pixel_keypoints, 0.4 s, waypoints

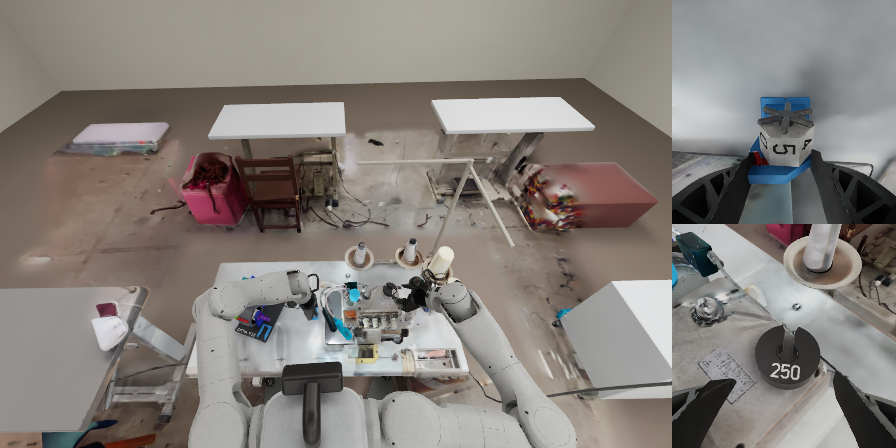R 236 255 1044, -49 10 87, 71 -54 46, 69. L -86 380 1214, 28 61 74, -12 -74 66, 40. Camera 1216, -2 -66 -75

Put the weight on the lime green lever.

R586607500554614497570589502 L469612497480621494480637501
